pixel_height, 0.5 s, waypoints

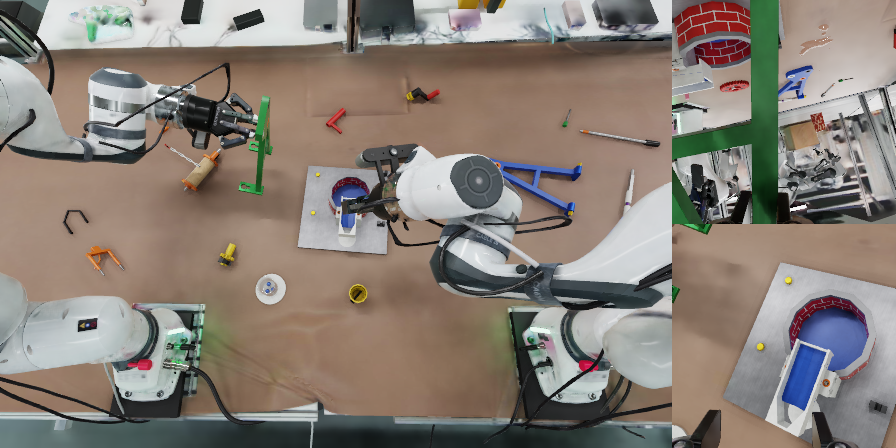R 38 690 281, -38 88 28, 91 30 29, 58. L -192 665 472, 96 24 -13, 18 -21 96, 16. Camera 930, -3 94 33, 100 3 0

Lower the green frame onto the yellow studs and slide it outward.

R361206240500500500501 L316142245493495476484
